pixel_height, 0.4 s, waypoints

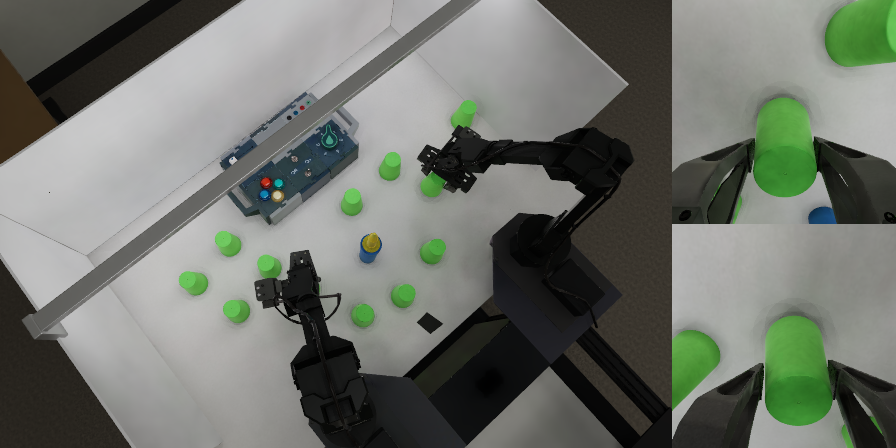R 265 1198 433, -4 100 4, 81 6 -58, 50. L -74 1206 150, -1 100 5, -18 -5 98, 50. Camera 1275, 0 97 25, 100 0 0

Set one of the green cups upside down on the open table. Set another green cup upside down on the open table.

R440185062496499495458 L309292059496500498458
